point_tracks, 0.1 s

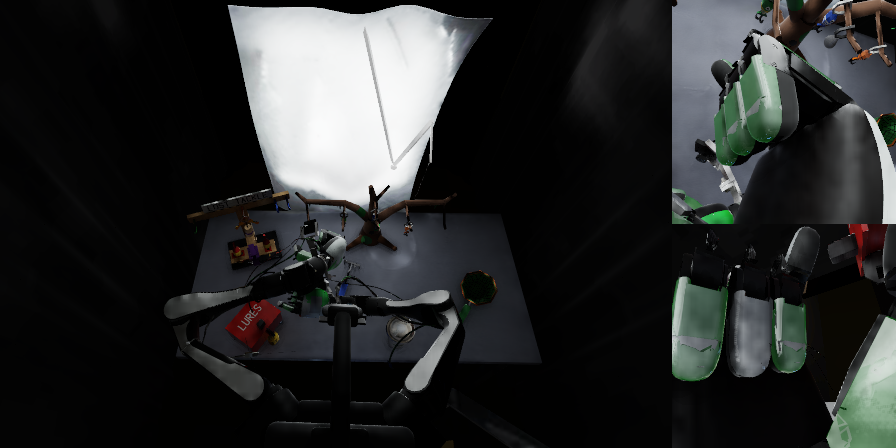R -153 259 1229, -77 52 37, 58 31 75, 45, tips 38 108 69, 42 37 75, 23 75 5, 37 73 -8, 46 76 -27. L -78 62 1186, -52 -4 85, 84 -17 51, 67, tips 17 -119 84, 20 -26 87, 17 -74 18, 35 -74 8, 51 -73 -3. Camera 1291, 0 -56 -83
0: (316.2, 287.5, 1.184)
1: (281.3, 303.1, 1.204)
2: (295.1, 306.3, 1.253)
3: (0.038, 0.108, 0.069)
4: (0.042, 0.037, 0.075)
5: (0.023, 0.075, 0.005)
6: (0.037, 0.073, -0.008)
7: (0.046, 0.076, -0.027)
10: (330.5, 247.4, 1.084)
11: (323.0, 241.1, 1.209)
12: (298.2, 246.8, 1.164)
13: (0.017, -0.119, 0.084)
14: (0.020, -0.026, 0.087)
15: (0.017, -0.074, 0.018)
16: (0.035, -0.074, 0.008)
17: (0.051, -0.073, -0.003)

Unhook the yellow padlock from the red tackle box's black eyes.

0: (315.8, 295.1, 1.167)
1: (281.1, 311.4, 1.193)
2: (297.1, 310.8, 1.251)
10: (331.3, 247.5, 1.083)
11: (324.5, 240.9, 1.210)
12: (297.9, 247.0, 1.162)
14: (0.020, -0.027, 0.087)
